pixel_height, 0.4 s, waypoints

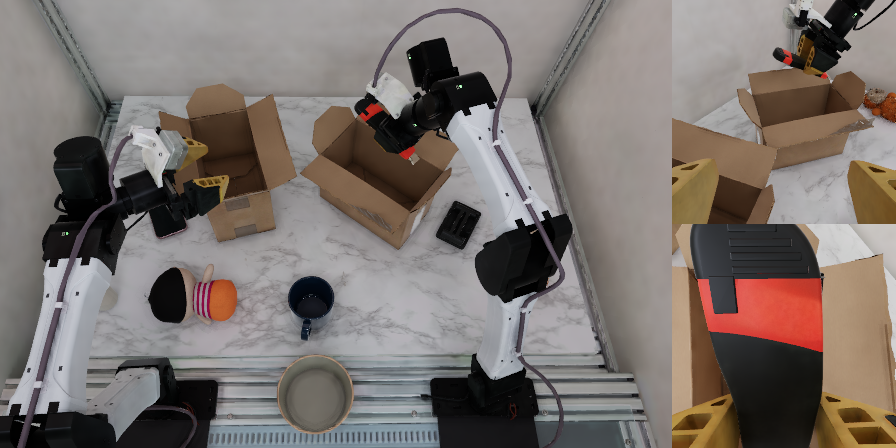R 123 712 606, -33 84 43, 62 -14 77, 35. L -180 617 448, 81 17 56, 57 -2 -82, 66. Camera 973, 2 87 49, 100 -3 0

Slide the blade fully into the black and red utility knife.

R395140239493499488465 L212164362502501502500
